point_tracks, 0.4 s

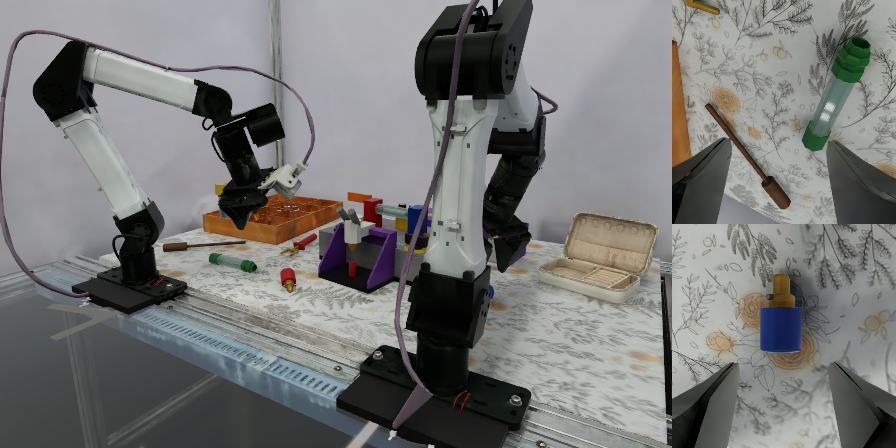R 268 73 804, -18 78 60, 90 -12 42, 54. L -183 -17 962, 26 81 53, -31 59 -75, 58. Camera 350, -1 -97 -26
0: (515.7, 211.4, 0.732)
1: (471.3, 268.7, 0.789)
2: (503.2, 262.1, 0.820)
10: (227.6, 166.5, 0.898)
11: (241.2, 227.0, 0.933)
12: (257.8, 205.8, 0.991)

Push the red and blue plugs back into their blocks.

0: (515.8, 211.3, 0.732)
1: (471.2, 268.7, 0.788)
2: (503.2, 262.1, 0.820)
10: (238.7, 168.7, 0.892)
11: (241.8, 232.4, 0.903)
12: (270.0, 218.3, 0.953)
